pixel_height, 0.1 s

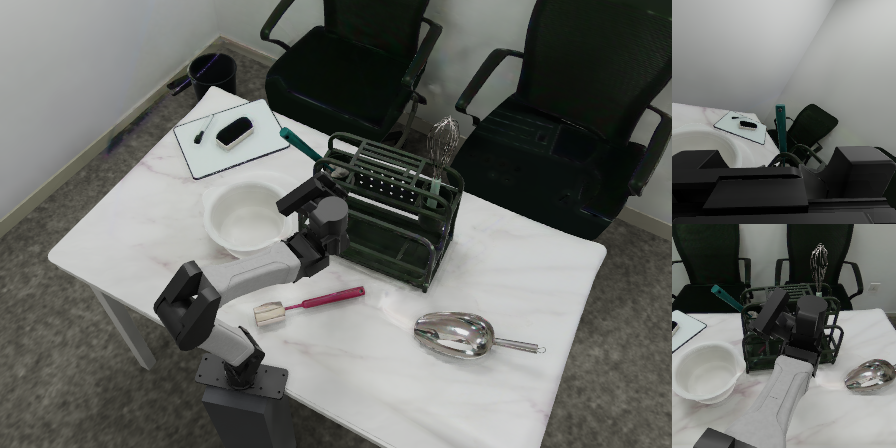R -40 1020 851, -33 0 95, 80 -54 27, 50. Camera 1302, 0 81 59, 100 0 0

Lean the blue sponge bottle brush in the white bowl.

R319184276501502498501
